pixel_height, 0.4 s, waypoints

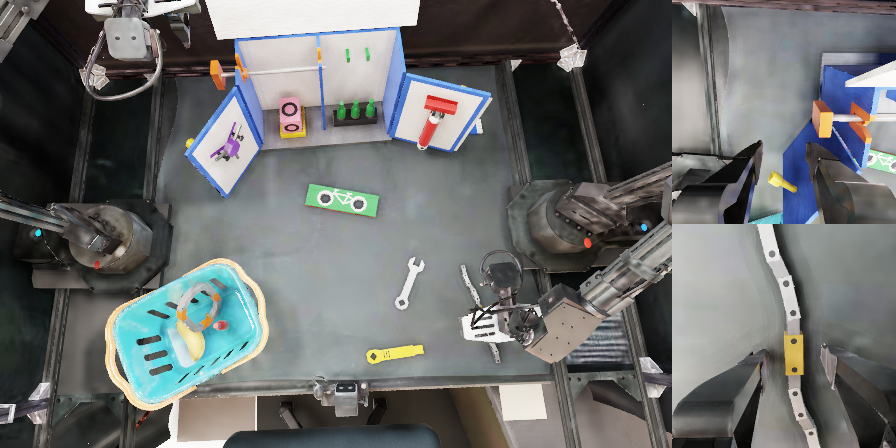R 297 800 17, -3 97 24, 99 0 13, 34. L -271 521 446, 1 100 0, 100 -1 9, 32. Camera 814, -1 97 25, 100 1 0

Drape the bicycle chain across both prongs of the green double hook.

R481313014500500500466 L174043293500500500501
